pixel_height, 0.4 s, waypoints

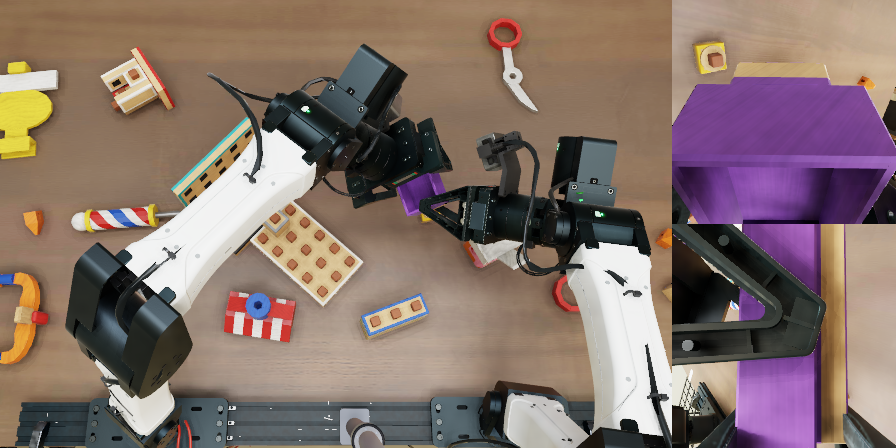R 137 702 242, -81 50 32, 58 75 30, 41. L 113 697 279, 65 76 2, 75 -64 17, 86. Camera 896, 1 96 29, 100 -1 0

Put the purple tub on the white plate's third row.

R437205194500500500484 L416175200502498501501
